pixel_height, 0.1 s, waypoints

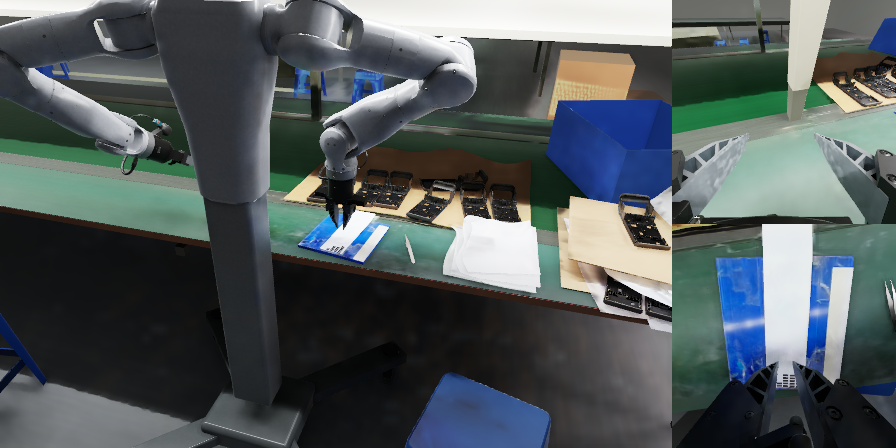R 10 666 1134, 1 100 1, 90 0 -44, 17. L -453 577 1358, 43 59 69, 85 0 -53, 83. Camera 723, 0 50 86, 100 0 0

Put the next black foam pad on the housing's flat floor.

R343236042499501500499
